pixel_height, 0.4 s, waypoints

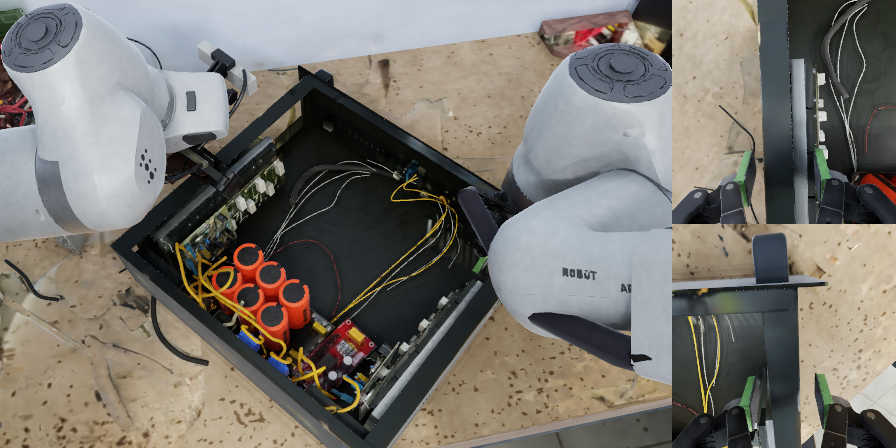R 198 666 302, 1 100 0, 76 -1 -65, 54. L -155 666 444, 21 94 26, 77 1 -64, 54. Camera 771, 0 87 49, 100 0 0

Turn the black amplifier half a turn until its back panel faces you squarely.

R505276104500500500501 L215175105500501500501
